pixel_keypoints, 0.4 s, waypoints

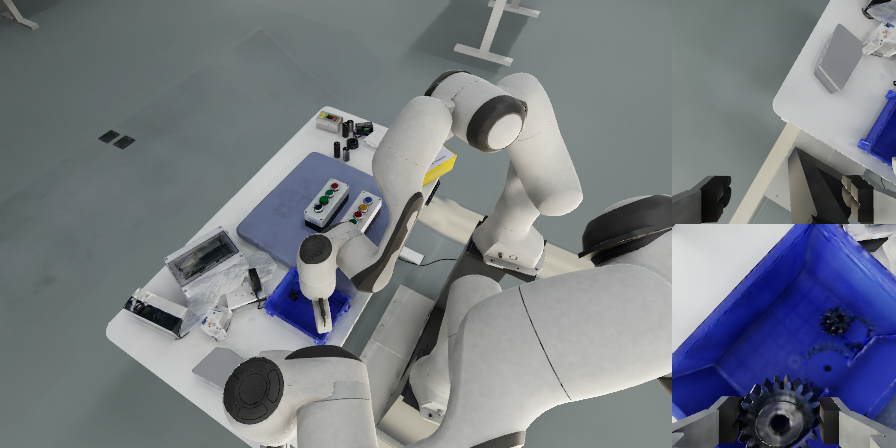R -47 214 981, -2 57 82, -19 -81 56, 48. L -91 347 627, 0 58 81, 1 -81 58, 75. Camera 995, 0 -58 -82

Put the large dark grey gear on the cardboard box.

R486559450489608456485577453 L439779500451749503446845498
